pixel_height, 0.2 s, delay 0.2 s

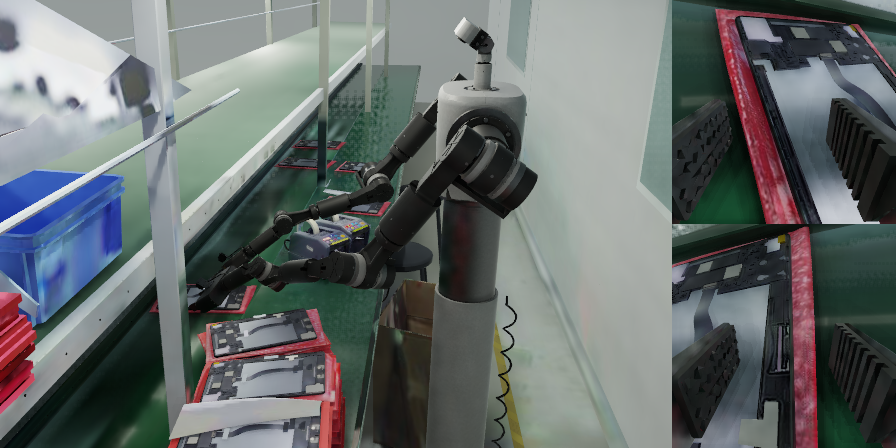R -389 902 1955, -79 59 -15, 1 26 96, 48. L -407 894 1783, -68 59 44, 35 -27 90, 49. Camera 930, 0 34 94, 100 0 0

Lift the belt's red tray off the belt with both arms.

R215280026500499500499 L199302031501499501498
